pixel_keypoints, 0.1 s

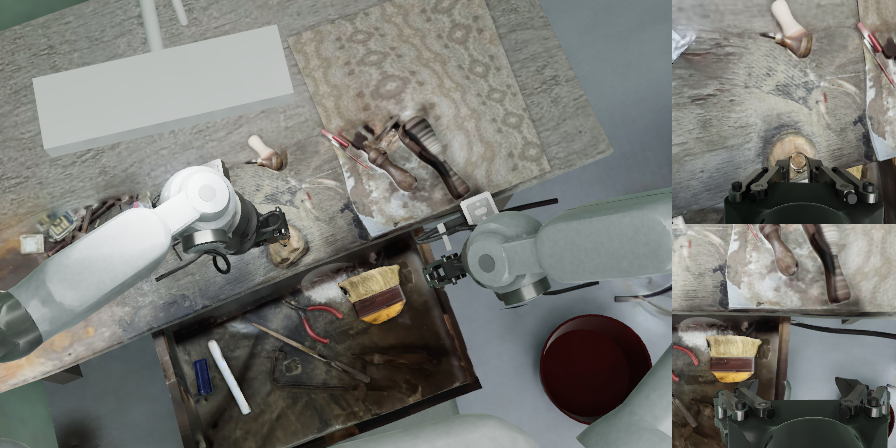R 187 59 1279, -7 9 99, 92 -39 10, 89. L -86 21 1315, 29 13 95, 92 -30 -24, 19. Camera 1330, 0 -25 -97

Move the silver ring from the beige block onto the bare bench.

R639551500588579500654536500 L417504499451515500441521497
